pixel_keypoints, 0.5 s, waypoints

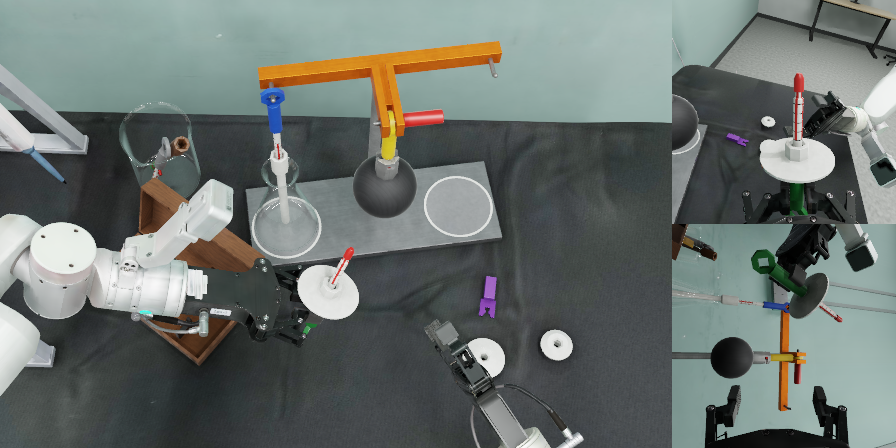R 114 120 983, -56 -83 5, 5 -9 -100, 69. L -26 86 963, 94 15 30, 7 77 -63, 14. Camera 1126, 0 -45 -89

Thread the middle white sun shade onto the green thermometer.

R699847513628718534682670562 L363600500476635504475611495
